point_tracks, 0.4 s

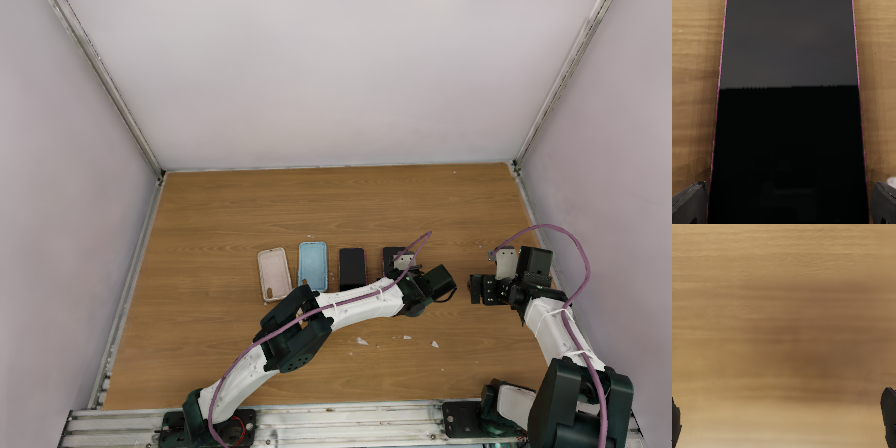R 374 148 957, -5 2 100, 100 -3 5, 88. L 163 162 1007, 3 -1 100, 100 -3 -3, 71. Camera 952, -2 -57 -82
0: (514.1, 292.2, 0.838)
1: (467.6, 285.5, 0.954)
2: (510.6, 283.7, 0.960)
10: (406.3, 296.3, 0.887)
11: (417.1, 286.6, 1.006)
12: (381.5, 287.4, 1.008)

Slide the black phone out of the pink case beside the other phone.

0: (518.5, 283.2, 0.831)
1: (472.5, 272.4, 0.950)
2: (517.2, 270.9, 0.951)
10: (404.5, 299.1, 0.899)
11: (405.0, 286.9, 1.019)
12: (385.6, 287.4, 1.018)
